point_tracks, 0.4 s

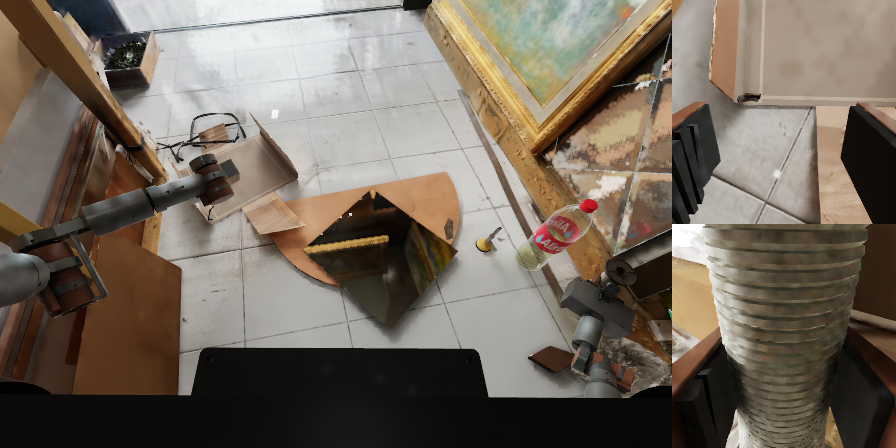R 749 164 893, 66 -52 55, 74 57 -36, 33. L -363 -101 957, -28 11 95, 81 -51 29, 52. Base. Camera 959, -1 -53 -85
0: (595.2, 311.4, 0.827)
1: (594.6, 276.9, 0.903)
2: (614.2, 288.8, 0.884)
10: (210.8, 180.8, 0.842)
11: (225.5, 184.5, 0.967)
12: (203.4, 196.1, 0.946)
base: (0.000, 0.000, 0.000)

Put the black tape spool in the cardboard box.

0: (596.6, 310.2, 0.823)
1: (601.8, 279.4, 0.893)
2: (609.3, 284.0, 0.886)
10: (210.7, 180.8, 0.842)
11: (225.5, 184.5, 0.967)
12: (203.3, 196.1, 0.946)
